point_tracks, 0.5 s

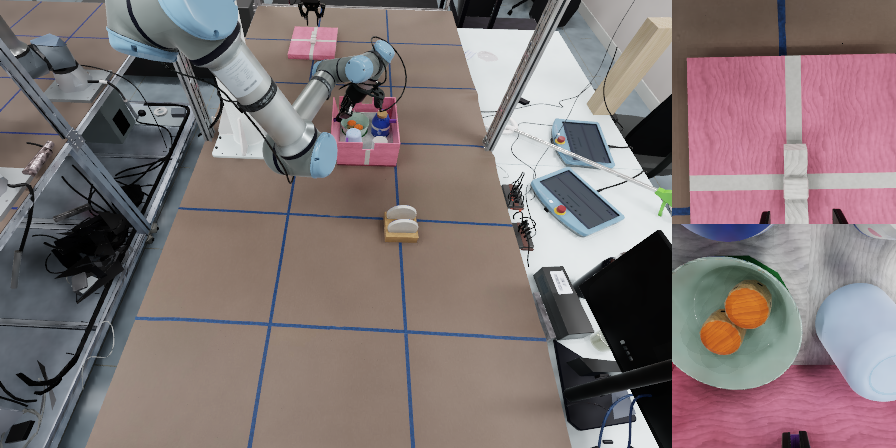R 13 -418 1355, -47 49 74, -3 82 -57, 9. L -122 -1052 1796, -1 57 82, -100 -5 2, 49. Camera 1004, 0 -56 -83
0: (354.8, 94.8, 1.267)
1: (339.4, 115.7, 1.363)
2: (339.2, 120.5, 1.347)
10: (311.4, -2.4, 1.697)
11: (306.0, 22.8, 1.796)
12: (319.2, 23.3, 1.795)

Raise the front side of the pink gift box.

0: (363.3, 96.6, 1.270)
1: (346.4, 117.4, 1.363)
2: (346.3, 120.8, 1.351)
10: (311.4, -2.5, 1.697)
11: (306.0, 22.8, 1.796)
12: (319.2, 23.3, 1.795)
